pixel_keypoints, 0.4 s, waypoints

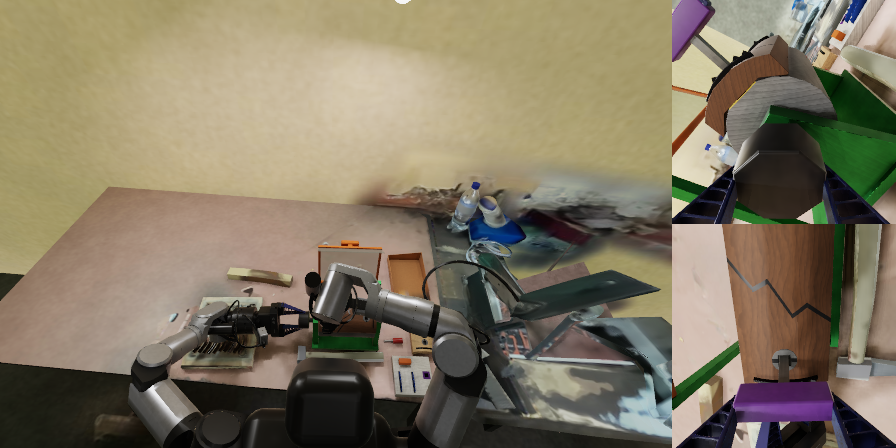R -23 271 931, -1 43 90, -4 90 -43, 60. L -112 323 1040, 100 2 0, -2 95 33, 54. Camera 1077, 3 -70 -71

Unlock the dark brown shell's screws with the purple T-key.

R492624504493619500492651508 L432642500467652496467634504
